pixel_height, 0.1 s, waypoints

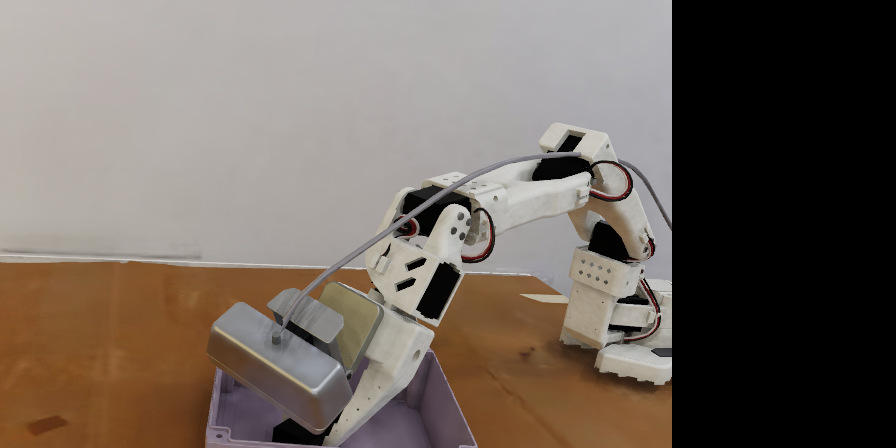R 20 250 401, -33 90 -28, 80 11 -60, 26. Camera 273, 4 28 96, 99 -14 0

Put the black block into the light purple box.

R312420024500500500513
